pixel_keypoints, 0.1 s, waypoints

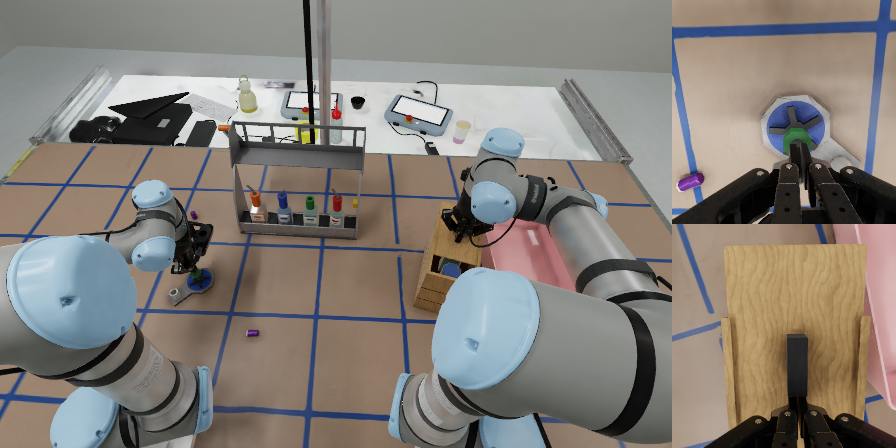R 326 36 942, -2 63 78, 95 25 -18, 4. L -410 125 1013, -2 62 78, -6 78 -62, 7. Camera 949, 1 -63 -78

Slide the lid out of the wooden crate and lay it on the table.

R636465516616508516629513514 L344530501357570503359562498
